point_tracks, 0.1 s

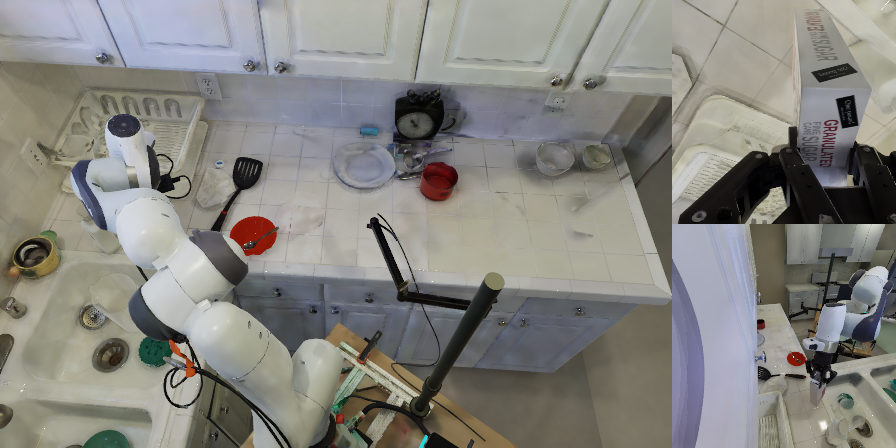R -569 -98 1350, -30 35 89, -83 36 -42, 36. Camera 1307, 0 -55 -83
0: (131.8, 170.4, 1.243)
1: (145.0, 186.1, 1.362)
2: (125.2, 192.6, 1.338)

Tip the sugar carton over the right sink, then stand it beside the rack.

0: (131.9, 165.3, 1.303)
1: (143.9, 179.6, 1.419)
2: (137.4, 182.4, 1.413)
